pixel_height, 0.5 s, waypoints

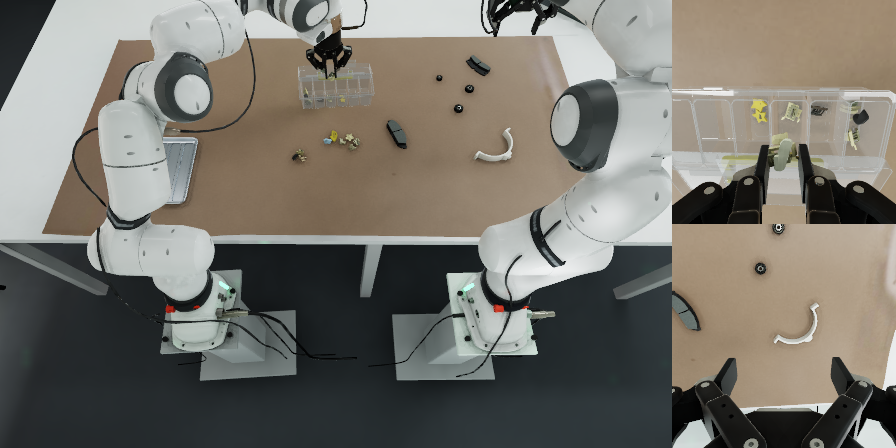R 418 650 819, 6 100 -6, 100 -6 -4, 87. L -32 871 935, 4 100 1, -100 4 -6, 25. Camera 987, -2 90 43, 100 2 0

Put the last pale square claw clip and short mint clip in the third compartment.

R514034337500500500501 L330080078499499504475
